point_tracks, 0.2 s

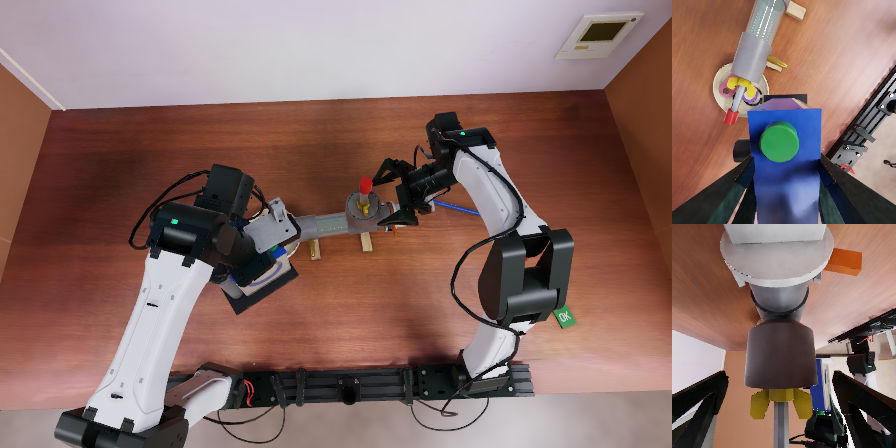R 91 -45 802, -75 34 57, 15 92 -36, 90. L -136 63 692, 20 24 95, 57 76 -31, 42. Camera 903, -1 -35 -94
0: (429.7, 179.3, 0.733)
1: (374.4, 179.5, 0.822)
2: (384.1, 226.7, 0.782)
10: (230.8, 246.6, 0.578)
11: (269.8, 272.5, 0.683)
12: (252.6, 245.4, 0.702)

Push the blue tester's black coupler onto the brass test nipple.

0: (429.7, 179.3, 0.733)
1: (374.4, 179.3, 0.822)
2: (384.2, 226.9, 0.782)
10: (243.5, 265.0, 0.561)
11: (281.3, 285.4, 0.667)
12: (270.0, 260.6, 0.682)
